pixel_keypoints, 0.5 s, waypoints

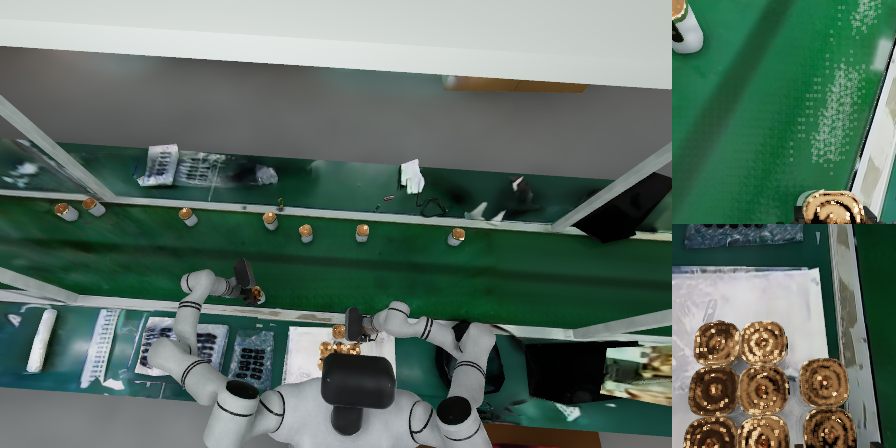R 76 376 1229, -28 39 88, 4 -91 42, 58. L -300 256 1285, 31 29 91, 34 86 -39, 49. Camera 1385, 2 -41 -91

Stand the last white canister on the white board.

R551643493535660500547638495 L432622482449641482447618480
